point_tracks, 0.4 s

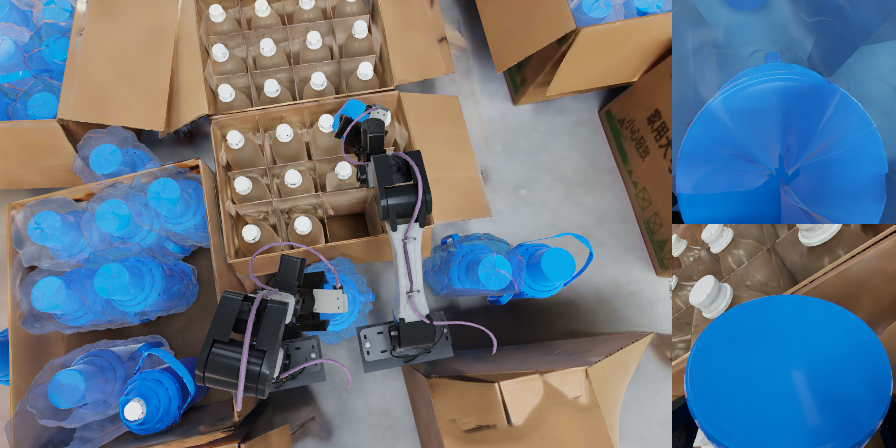R 58 -291 1107, -22 -70 68, 87 18 47, 89. L -26 196 972, 50 18 85, 4 97 -23, 86. Camera 1397, 0 -22 -97
0: (367.8, 146.6, 1.026)
1: (339.8, 117.2, 1.082)
2: (371.8, 128.6, 1.133)
10: (298.0, 301.1, 0.870)
11: (326.5, 323.3, 0.959)
12: (324.9, 280.5, 0.984)

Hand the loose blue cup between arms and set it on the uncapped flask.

0: (367.8, 146.6, 1.026)
1: (345.9, 119.4, 1.091)
2: (366.1, 126.6, 1.124)
10: (297.7, 301.3, 0.871)
11: (325.7, 324.3, 0.961)
12: (324.0, 280.1, 0.986)
